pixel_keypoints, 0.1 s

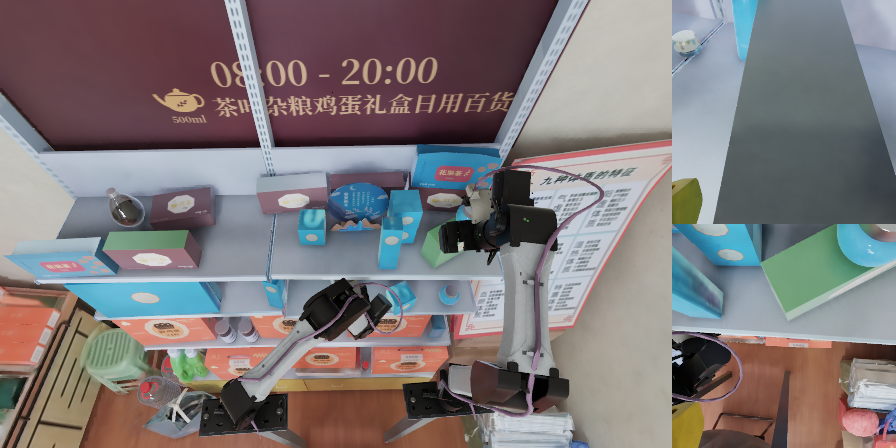R 296 33 792, -2 13 99, 100 -8 3, 94. L 29 229 1228, -34 -44 83, 93 -31 22, 75. Camera 1244, -2 -56 -83

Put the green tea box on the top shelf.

R657514500 L524633500519595498504604506
